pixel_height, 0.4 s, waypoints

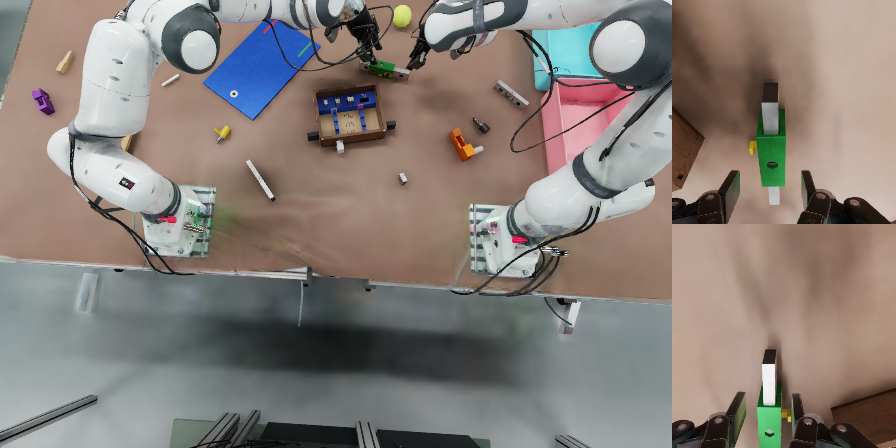R 248 935 745, -25 97 7, -26 1 -97, 38. L 138 950 783, 48 87 -13, 26 0 97, 52. Camera 1035, 0 98 22, 100 0 0

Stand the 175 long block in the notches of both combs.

R409062089499501500499 L377054086500500500500
